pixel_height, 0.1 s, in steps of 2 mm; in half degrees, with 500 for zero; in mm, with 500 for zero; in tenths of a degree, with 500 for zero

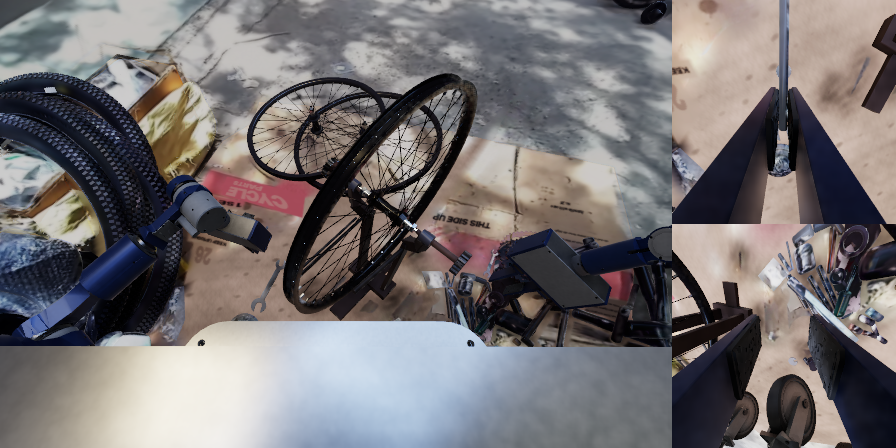R 376 677 274, -33 93 18, 72 37 -59, 36. L -205 720 388, 17 97 17, 93 -10 -36, 6. Base. Camera 918, 0 84 54, 100 0 0

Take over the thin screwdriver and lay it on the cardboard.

R500302095491506481501 L257256070502500506494 B500500500
